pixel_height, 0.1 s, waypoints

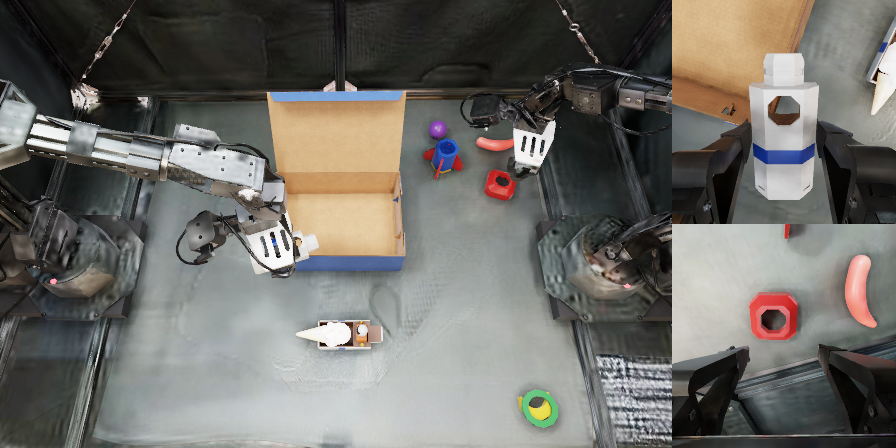R 335 747 488, 1 100 0, 33 0 94, 60. L -103 699 291, 1 100 0, 32 0 -95, 48. Camera 828, -2 90 43, 100 2 0

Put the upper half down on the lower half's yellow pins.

R518163081500499500501 L306274124500507499486
